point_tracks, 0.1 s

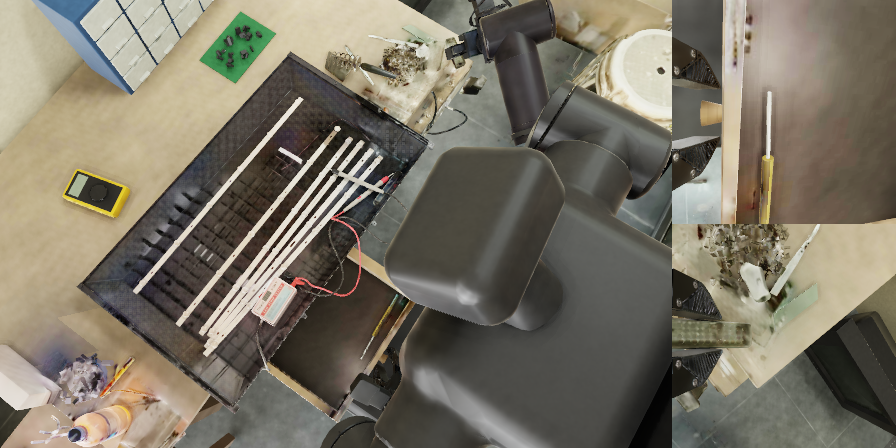R 300 -427 1240, -14 -16 98, 94 -32 9, 27. L 121 332 1220, -13 -29 95, 53 -83 -18, 44. Camera 1173, 0 -24 -97
0: (477.0, 42.5, 1.122)
1: (448.0, 54.5, 1.238)
2: (465.4, 49.1, 1.242)
10: (397.5, 389.5, 1.106)
11: (392.8, 349.6, 1.214)
12: (378.5, 370.1, 1.226)

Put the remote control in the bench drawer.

0: (476.9, 43.1, 1.122)
1: (453.0, 53.5, 1.238)
2: (460.5, 51.2, 1.240)
10: (397.5, 389.4, 1.106)
11: (392.9, 349.4, 1.214)
12: (378.4, 370.2, 1.226)
